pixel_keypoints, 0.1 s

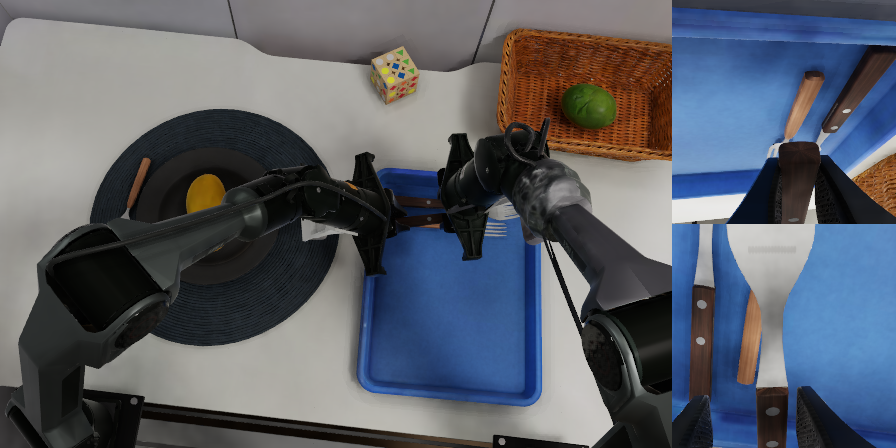R 157 -19 913, -13 23 97, 8 97 -22, 35. L 86 -3 926, 59 14 79, -8 -97 23, 15. Camera 956, 0 -32 -95

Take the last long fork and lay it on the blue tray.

R637451509607458508613519506 L512476500560486498561507502
